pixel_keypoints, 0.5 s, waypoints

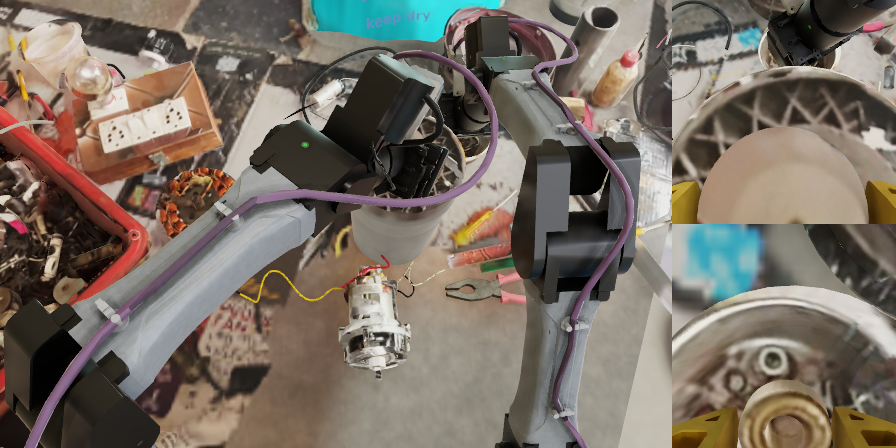R 202 -167 908, -5 4 100, 100 -7 6, 37. L 77 -95 658, 37 -24 90, 86 45 -23, 68. Camera 784, -2 -44 -90

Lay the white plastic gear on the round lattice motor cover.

R640321499608348501632346499 L537404505594402505541365501
